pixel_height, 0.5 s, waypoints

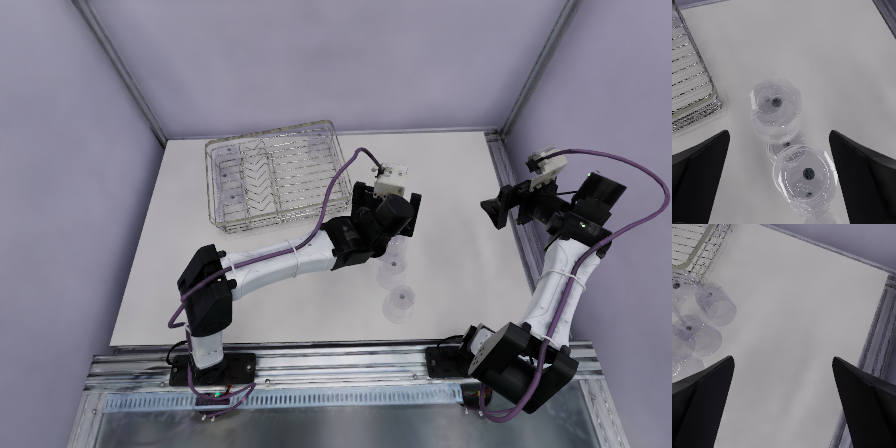R 347 668 463, -43 34 84, 89 0 46, 90. L 101 716 467, 27 39 88, 96 -2 -29, 89. Camera 947, -2 86 51, 100 2 0

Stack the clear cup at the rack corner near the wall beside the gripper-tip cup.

R502195279500500500501 L345153205513528496501
